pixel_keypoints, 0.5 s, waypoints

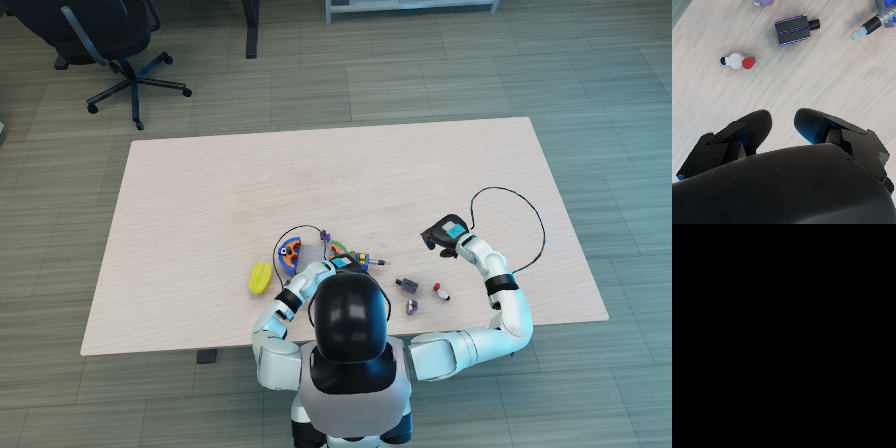R 268 69 1018, 1 49 87, -76 -57 32, 19, tips -10 69 125, -9 95 123, -47 42 56. L 50 195 1082, 23 82 52, 91 -37 18, 26, tips 11 63 126, 11 97 129, 46 40 54. Camera 1105, -2 -47 -88

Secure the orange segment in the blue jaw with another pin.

R614505498610545497595529500t500502500i500499500m500500500 L512559515529601515512612514t500501500i500499500
